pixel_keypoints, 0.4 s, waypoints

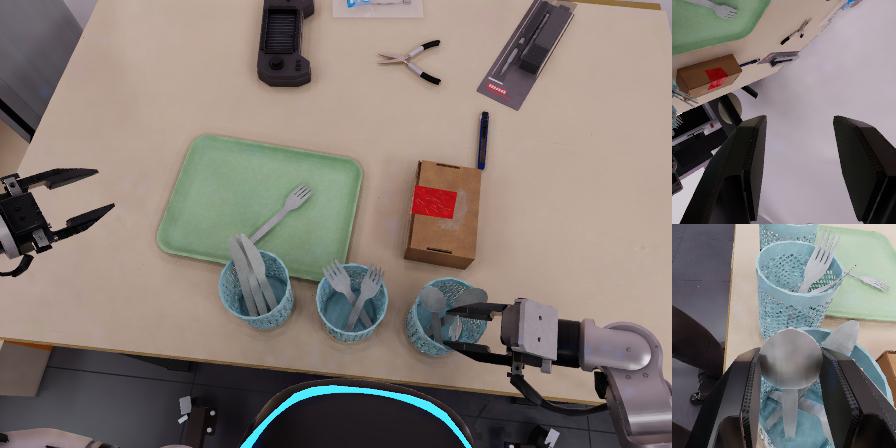R 140 124 526, -88 -2 47, 18 -94 30, 31. L -278 -37 514, 69 -39 61, -38 -91 -16, 39. Camera 669, 0 -38 -92

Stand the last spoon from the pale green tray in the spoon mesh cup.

R732676501616693498622614504 L142519503247419506272494506
